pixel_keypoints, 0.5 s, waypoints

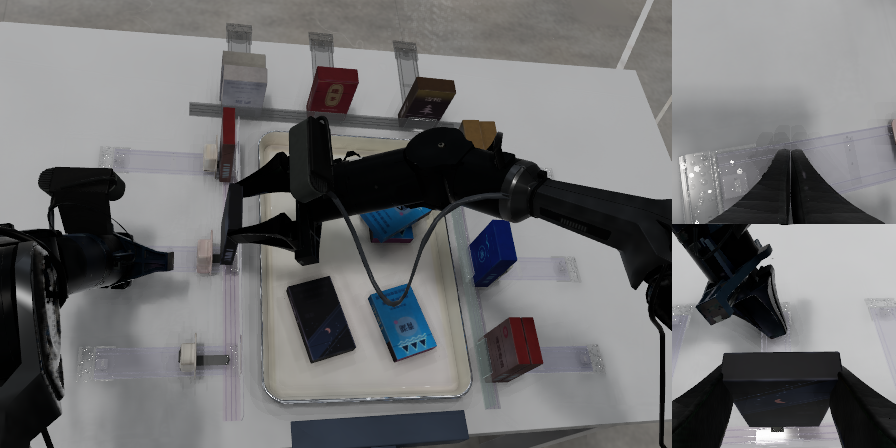R -99 -14 675, -94 19 27, -5 -89 45, 50. L -239 35 734, 9 -1 100, 100 3 -9, 0. Camera 719, 21 -45 -87

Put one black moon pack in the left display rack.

R499459519399536525399458519 L249566504305558504289557503
